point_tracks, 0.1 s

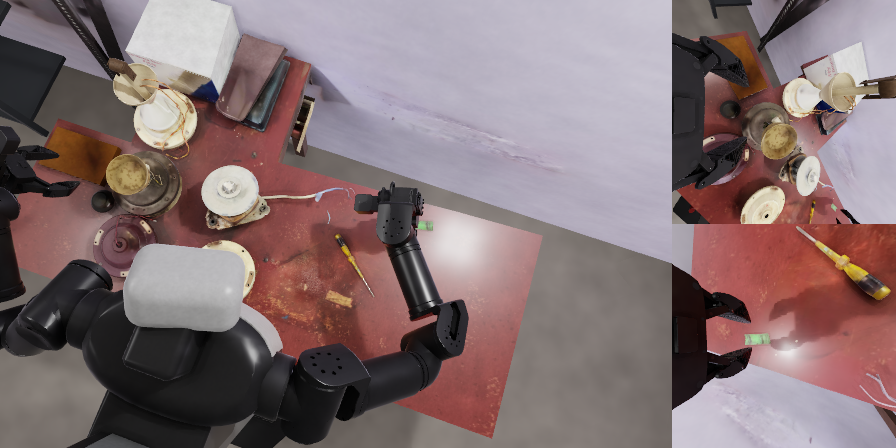R 231 0 1279, 30 23 92, 12 -97 21, 48. L -681 -141 1133, 43 -18 89, 66 74 -16, 92. Camera 1307, 0 -21 -98
0: (409.0, 213.4, 1.168)
1: (414.1, 235.4, 1.272)
2: (416.1, 212.6, 1.286)
10: (22.9, 172.9, 1.027)
11: (84.3, 184.9, 1.124)
12: (60.0, 153.8, 1.142)

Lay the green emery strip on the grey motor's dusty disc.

0: (403.7, 212.2, 1.199)
1: (411.0, 233.6, 1.301)
2: (412.2, 211.5, 1.315)
